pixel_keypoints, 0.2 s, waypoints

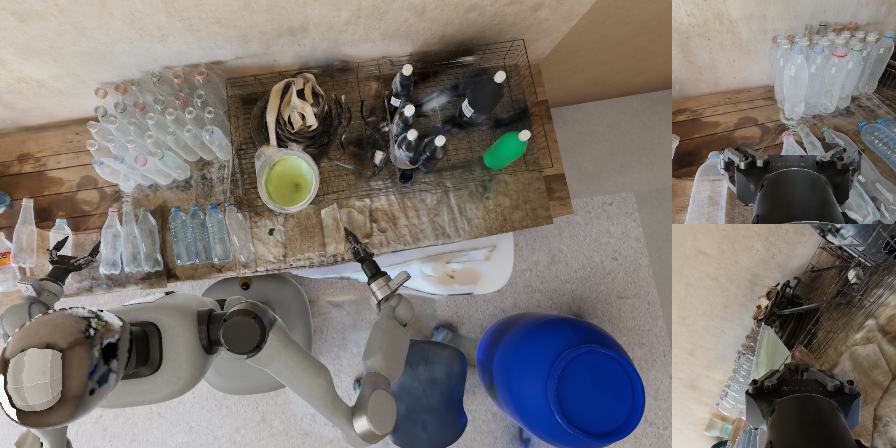R 36 20 1290, -50 -81 32, 47 6 88, 9. L -795 45 1279, 12 -73 67, 99 15 -2, 102. Camera 1415, 0 -15 -99

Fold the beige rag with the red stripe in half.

R542553526520508528523508522
